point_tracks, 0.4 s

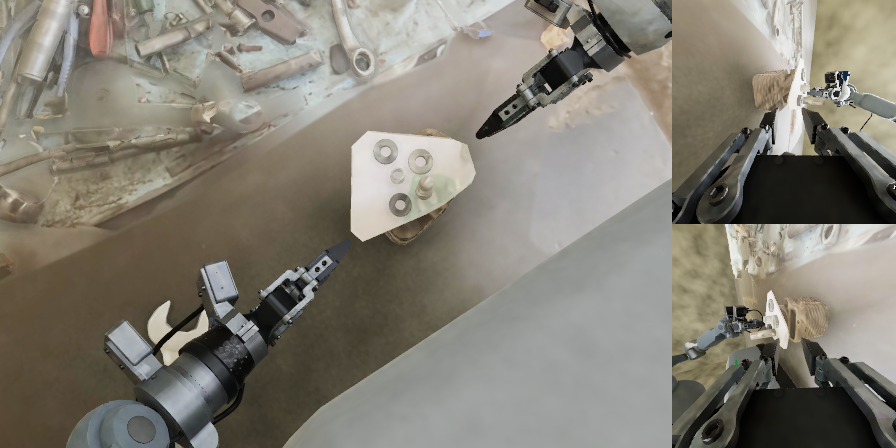R 158 -97 1088, -71 57 41, 39 -16 91, 32. L 2 31 1077, 67 -60 44, 26 -37 -89, 33. Camera 1178, 0 -15 -99
0: (584.8, 55.3, 1.039)
1: (483.4, 131.4, 1.065)
2: (496.5, 127.3, 1.111)
10: (255.0, 329.9, 1.024)
11: (344.8, 244.8, 1.053)
12: (331.4, 263.0, 1.101)

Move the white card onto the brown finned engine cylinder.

0: (625.0, 19.1, 0.990)
1: (514.9, 99.5, 1.009)
2: (531.9, 95.3, 1.072)
10: (229.2, 350.9, 0.968)
11: (326.6, 256.5, 0.989)
12: (309.6, 280.6, 1.051)
